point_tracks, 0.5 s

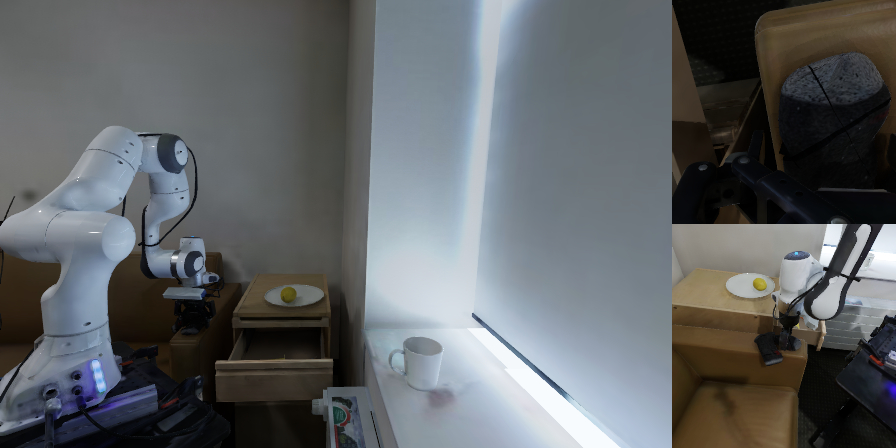R -528 390 1251, -2 99 13, -99 -3 11, 89. Camera 732, 2 -99 -13
0: (194.6, 296.7, 1.236)
1: (209.6, 328.3, 1.245)
2: (182.2, 326.5, 1.257)

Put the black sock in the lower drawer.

0: (194.6, 296.7, 1.236)
1: (204.1, 327.9, 1.248)
2: (187.6, 326.8, 1.255)
